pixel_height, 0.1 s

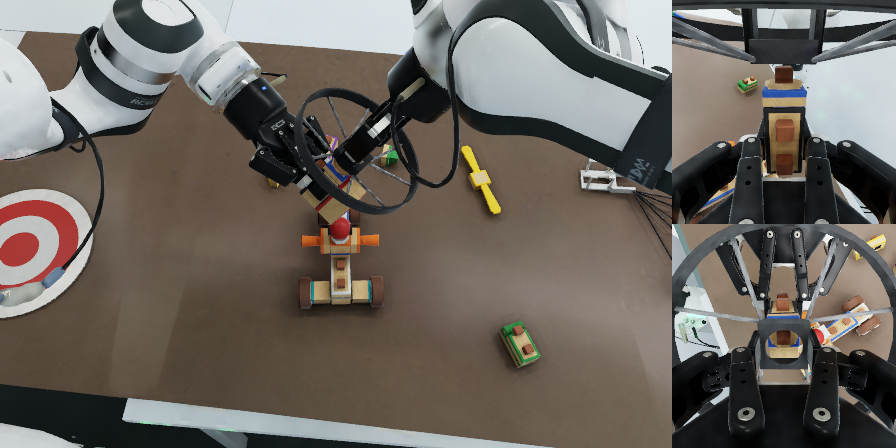R 20 538 407, -53 85 -3, 50 35 79, 41. L -18 602 402, 68 40 -61, -50 -36 -79, 32. Camera 859, -1 87 49, 100 1 0

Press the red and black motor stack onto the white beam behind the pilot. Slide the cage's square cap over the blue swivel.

R357153325499500500460 L325186256501500500468
